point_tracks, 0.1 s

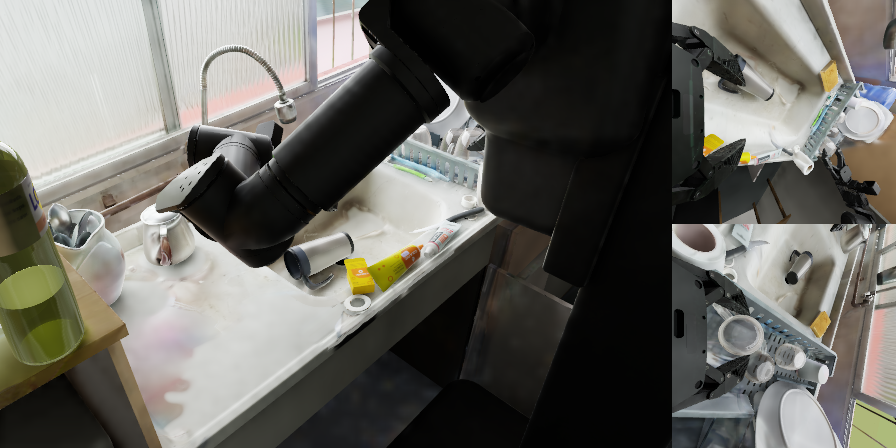R 346 -206 1335, -59 52 62, 31 -56 77, 76. L -28 -19 1092, 58 27 77, 81 -10 -57, 95. Camera 817, 0 -81 -58
0: (505.2, 115.3, 1.261)
1: (466.5, 153.6, 1.298)
2: (470.5, 137.2, 1.372)
10: (286.4, 197.7, 0.999)
11: (345.1, 212.1, 1.059)
12: (302.2, 217.9, 1.125)

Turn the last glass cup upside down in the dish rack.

0: (503.4, 128.7, 1.279)
1: (466.4, 162.6, 1.332)
2: (468.8, 153.0, 1.374)
10: (285.1, 198.2, 1.015)
11: (339.4, 223.4, 1.074)
12: (297.7, 219.3, 1.141)
